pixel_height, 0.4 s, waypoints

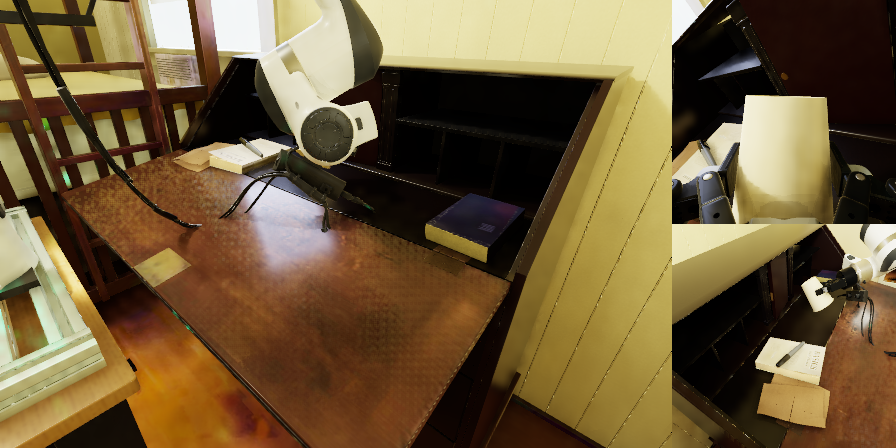R -23 182 773, -4 23 97, 90 44 -7, 73. Camera 292, 1 47 88, 100 -1 0

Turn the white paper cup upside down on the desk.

R337141095503486447499
